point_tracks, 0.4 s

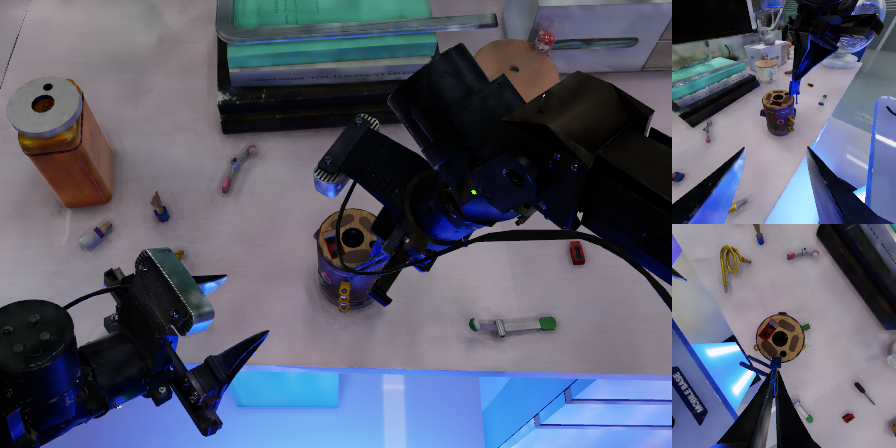R 51 15 604, -34 27 90, 52 -74 42, 4. L -91 77 591, 74 -34 57, 61 69 -38, 60. Camera 682, -1 -48 -88
0: (458.1, 201.3, 0.495)
1: (385.1, 250.7, 0.599)
2: (397.9, 230.9, 0.609)
10: (107.7, 374.2, 0.522)
11: (259.6, 344.6, 0.576)
12: (210.2, 278.4, 0.606)

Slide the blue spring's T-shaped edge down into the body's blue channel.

0: (455.3, 214.6, 0.516)
1: (395.0, 264.7, 0.621)
2: (405.8, 248.4, 0.629)
10: (106.7, 373.0, 0.523)
11: (258.3, 340.6, 0.577)
12: (206.9, 275.3, 0.607)
